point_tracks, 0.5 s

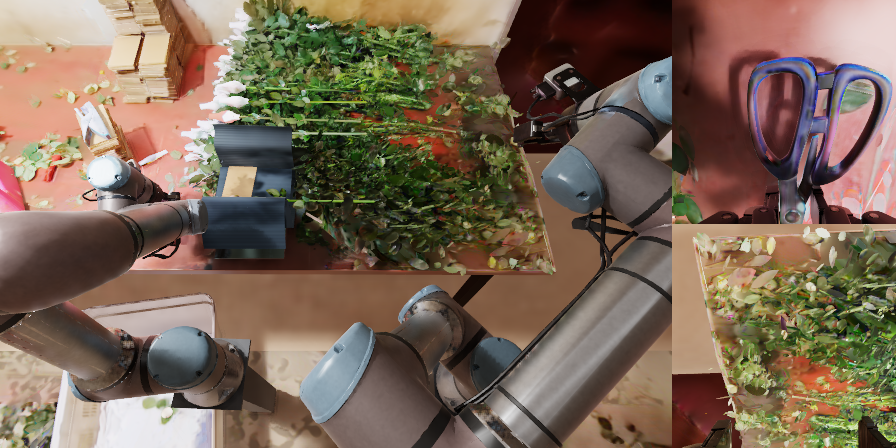R 389 -155 743, 3 -3 100, -100 -3 3, 88. L -477 -52 1118, -3 17 99, -100 8 -4, 25. Camera 1795, 0 -47 -88
0: (581.2, 127.3, 0.624)
1: (573.1, 141.9, 0.742)
2: (514.7, 140.3, 0.745)
10: (147.4, 195.3, 1.000)
11: (158.2, 206.0, 1.117)
12: (174.3, 204.8, 1.119)

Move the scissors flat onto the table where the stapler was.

10: (177.2, 188.8, 1.045)
11: (189.9, 199.2, 1.163)
12: (196.7, 199.1, 1.163)
